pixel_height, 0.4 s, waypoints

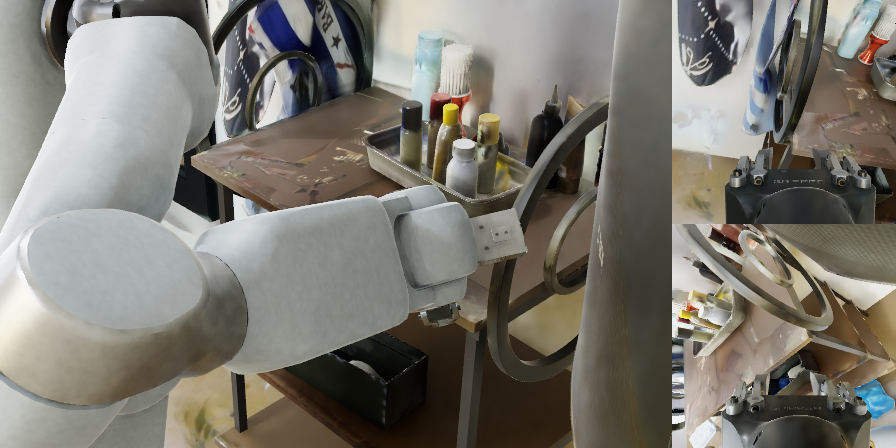R 109 607 875, 15 66 74, 22 71 -67, 49. L -276 644 1364, 65 64 41, 67 -23 -70, 49. Camera 1056, 0 52 86, 100 0 0

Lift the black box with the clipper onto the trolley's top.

R402355334509515506499 L185190332462473525499
